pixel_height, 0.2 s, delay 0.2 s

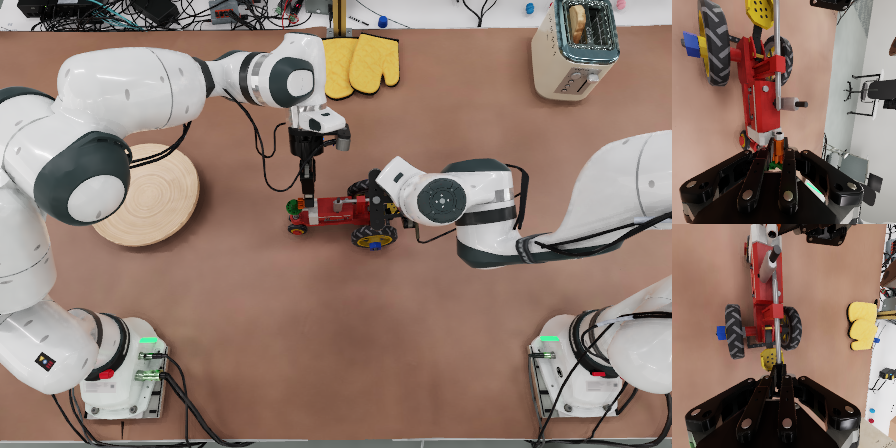R 144 889 405, -3 90 44, -6 -44 90, 12. L -74 888 398, 0 74 -67, 4 -67 -74, 19. Camera 1045, -1 93 36, 100 1 0

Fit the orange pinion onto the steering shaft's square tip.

R391198157501499500488 L308201156500499499481
